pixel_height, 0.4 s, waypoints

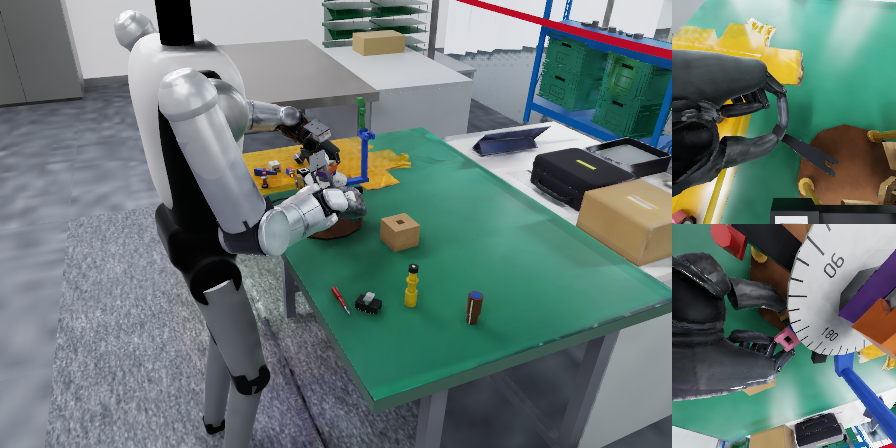R 1 693 1278, -27 75 60, 90 -2 44, 11, tips 61 135 57, 40 126 139, 26 99 68, 2 107 72, -20 113 68. L -32 694 1484, 3 77 -64, -100 0 -4, 10, tips 45 -127 77, 7 -122 142, -8 -97 68, -29 -99 69, -49 -97 67. Camera 768, 0 51 86, 100 0 0

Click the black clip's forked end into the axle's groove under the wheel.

R335204076500500500489t500500500i500500500m500500500r500500500 L328175073500509500490t500500500l500500500
